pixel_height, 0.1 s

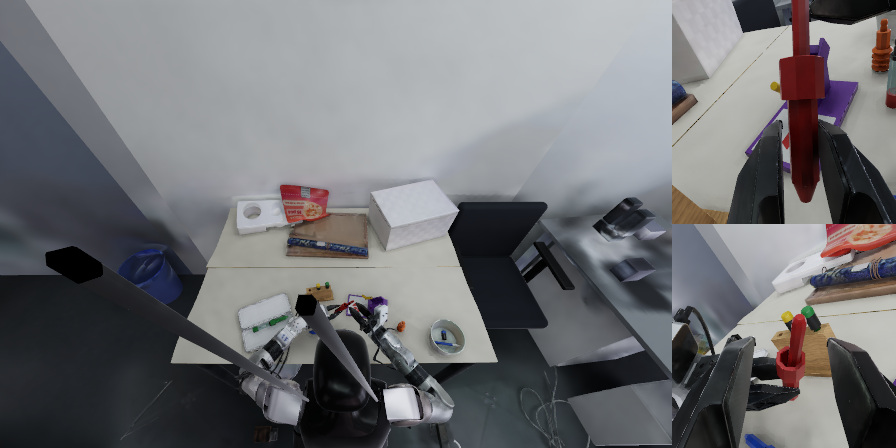R 65 867 369, -65 -3 76, 64 52 57, 36. L 13 916 384, 90 13 41, 38 21 -90, 14. Camera 1019, 0 75 66, 100 0 0

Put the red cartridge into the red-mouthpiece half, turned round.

R351305147499500498499 L339309103500500500486
